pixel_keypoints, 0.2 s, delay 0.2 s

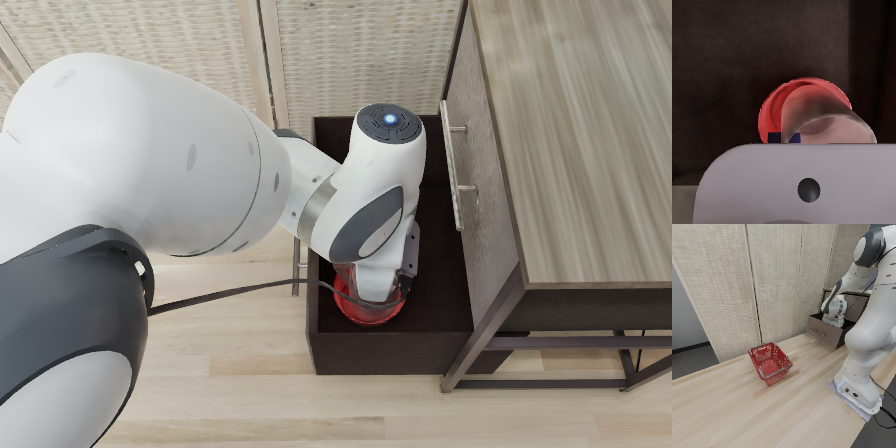R 64 51 804, 2 53 85, -14 84 -53, 5. Camera 868, -2 -51 -86

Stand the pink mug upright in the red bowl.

R545494516541545514540562518
